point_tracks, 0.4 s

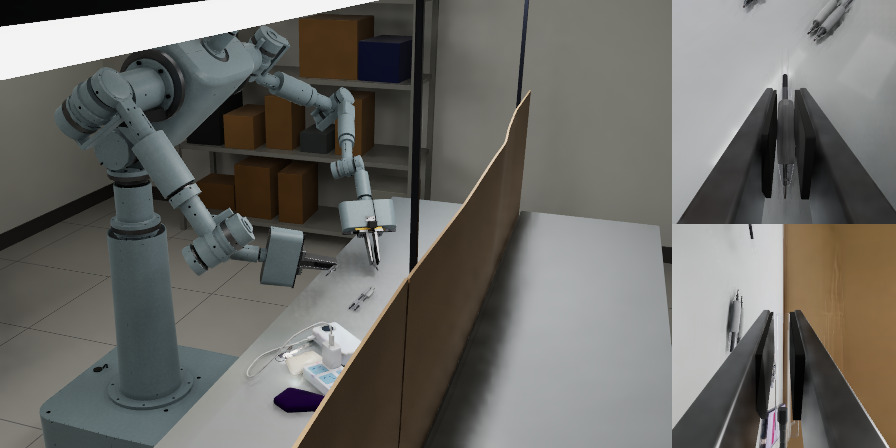R -13 104 1981, 97 13 22, 22 -89 -41, 9. L 108 98 2132, 13 90 -41, -98 6 -17, 10. Camera 867, 0 -94 -34
0: (285.8, 258.1, 1.954)
1: (329.8, 268.7, 1.986)
2: (332.2, 259.0, 1.975)
10: (368.3, 220.4, 2.181)
11: (369.1, 259.4, 2.129)
12: (379.7, 258.7, 2.135)

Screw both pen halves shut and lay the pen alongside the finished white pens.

0: (285.9, 258.2, 1.953)
1: (330.1, 267.8, 1.985)
2: (332.0, 260.0, 1.976)
10: (368.3, 218.1, 2.179)
11: (370.2, 257.0, 2.127)
12: (378.8, 256.4, 2.132)
